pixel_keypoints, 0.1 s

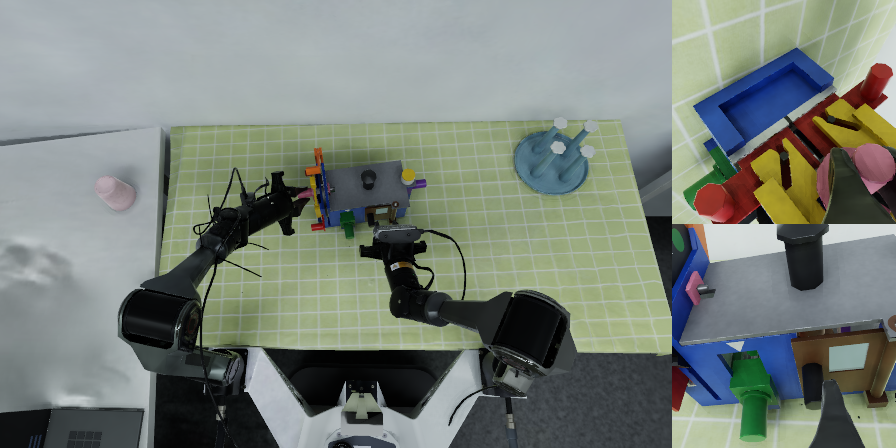R 114 7 940, -12 -64 76, 99 -6 11, 33. L -80 -70 966, 54 -36 76, -15 -93 -33, 20. Camera 999, -6 -33 -94

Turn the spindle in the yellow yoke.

R562561500541505501560503500 L432481500464445501467466499
